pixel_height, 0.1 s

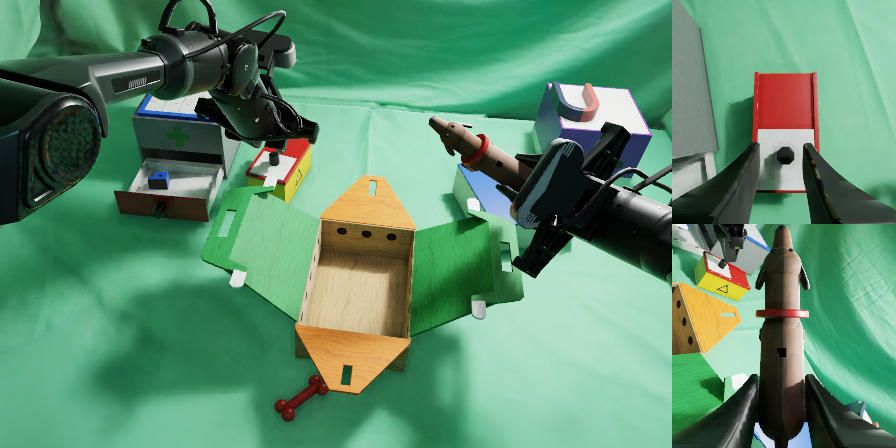R 206 384 480, -44 31 85, 50 -70 51, 30. L -73 477 664, 17 84 52, 95 0 -31, 30. Camera 575, 2 69 72, 100 -4 0

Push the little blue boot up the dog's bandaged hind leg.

R520178191500500500470 L219143097490482501505
